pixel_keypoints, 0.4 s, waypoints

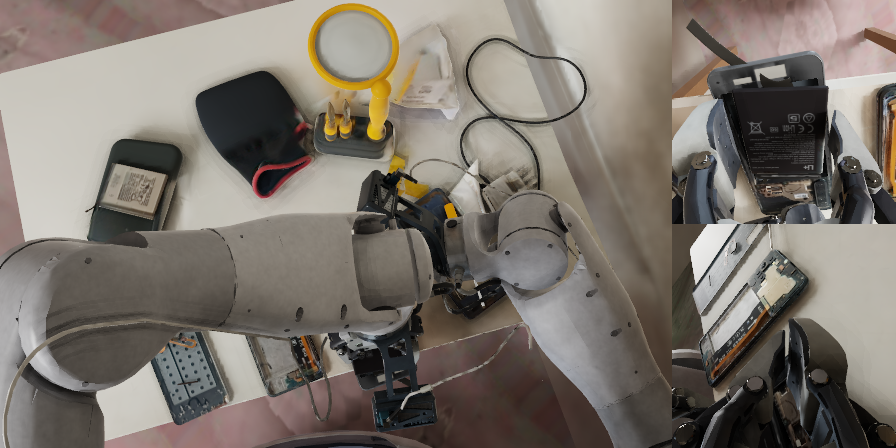R -6 55 1070, -94 15 31, 16 -62 77, 0. L 48 155 1061, 5 45 89, -99 17 -4, 65. Camera 1084, 0 -25 -97

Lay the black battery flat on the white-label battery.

R592554510498583512501567512 L538635491512694492563680493
